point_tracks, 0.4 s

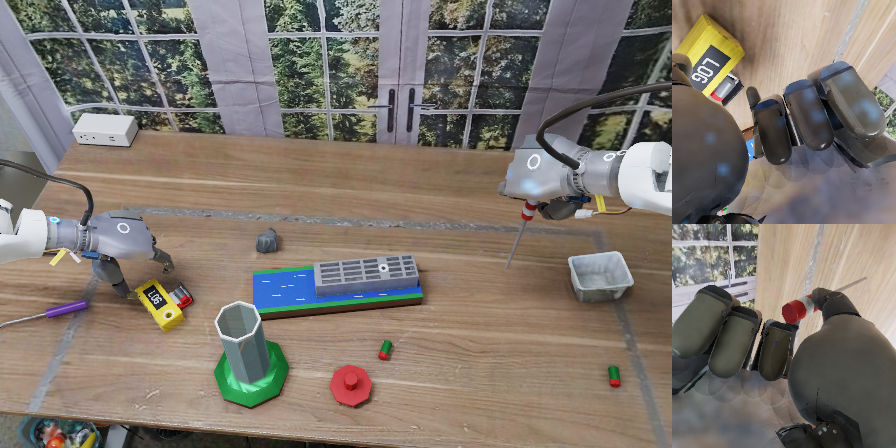R 302 -32 804, 38 18 91, 67 63 -41, 12, tips -52 -152 228, -54 -177 230, -27 -144 133, -6 -146 124, 10 -148 125. L -354 103 980, -9 56 82, 68 -57 47, 58, tips -71 130 225, -70 201 225, -29 150 123, -9 152 120, 9 156 115. Camera 878, 0 -65 -76
0: (530.2, 183.0, 0.695)
1: (525.4, 196.4, 0.810)
2: (542.7, 209.3, 0.797)
3: (-0.052, -0.152, 0.228)
4: (-0.054, -0.177, 0.230)
5: (-0.027, -0.144, 0.133)
6: (-0.006, -0.146, 0.124)
7: (0.010, -0.148, 0.125)
10: (130.7, 245.6, 0.881)
11: (162.9, 266.9, 0.998)
12: (127.4, 292.9, 0.962)
13: (-0.071, 0.130, 0.225)
14: (-0.070, 0.201, 0.225)
15: (-0.029, 0.150, 0.123)
16: (-0.009, 0.152, 0.120)
17: (0.009, 0.156, 0.115)

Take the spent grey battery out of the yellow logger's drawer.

0: (530.3, 182.8, 0.695)
1: (528.7, 198.7, 0.808)
2: (539.4, 206.7, 0.800)
4: (-0.053, -0.176, 0.230)
10: (130.2, 246.8, 0.876)
11: (160.9, 265.9, 0.994)
12: (141.4, 300.1, 0.952)
13: (-0.071, 0.131, 0.225)
